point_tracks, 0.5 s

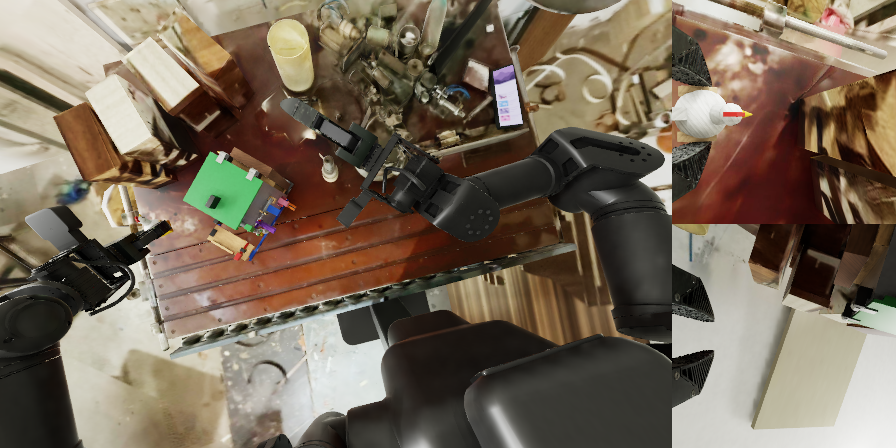R -80 -205 381, -84 -54 5, -20 22 -95, 28. L -491 11 598, -20 -38 90, 91 -42 3, 48. Camera 700, -1 0 -100
0: (347.9, 141.9, 0.375)
1: (295.0, 109.8, 0.404)
2: (283.8, 101.8, 0.358)
10: (126.8, 248.9, 0.490)
11: (167.5, 222.6, 0.599)
12: (144.4, 233.1, 0.597)

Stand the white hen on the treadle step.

0: (348.0, 141.9, 0.375)
1: (295.2, 110.0, 0.405)
2: (283.6, 101.6, 0.358)
10: (156.9, 261.1, 0.456)
11: (197.5, 236.2, 0.566)
12: (188.6, 235.2, 0.566)
